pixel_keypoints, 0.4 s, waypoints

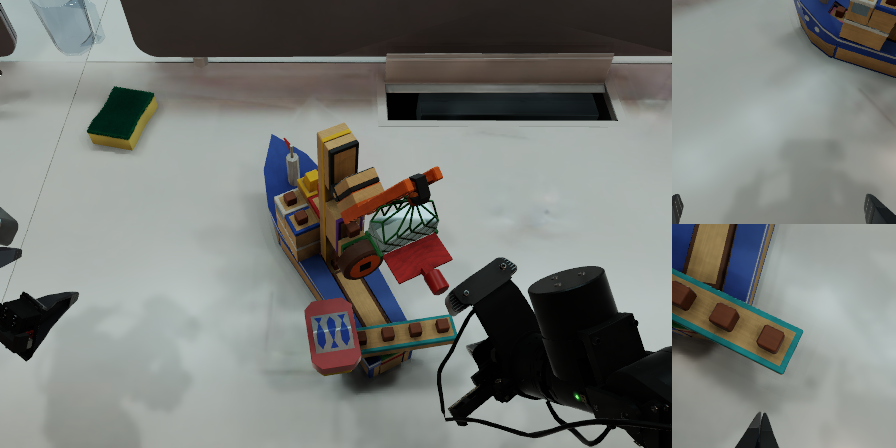R 151 138 665, -35 7 94, 81 -49 33, 0. L -299 54 624, 47 -16 87, 81 46 -35, 87. Camera 719, 0 -57 -82

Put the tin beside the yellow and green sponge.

R774706444664698444705650464 L128653539274652506217554523
